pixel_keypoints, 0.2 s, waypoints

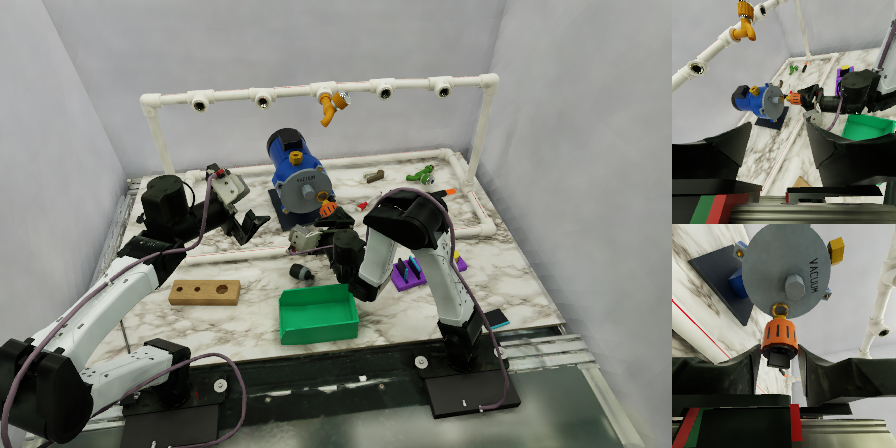R -5 -11 1110, -35 -66 67, 27 -75 -60, 53. L -174 -46 884, 73 -43 53, 61 77 -21, 86. Camera 886, 0 -72 -70

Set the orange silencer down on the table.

R517544488496501477502488502 L369507545433502536411444520
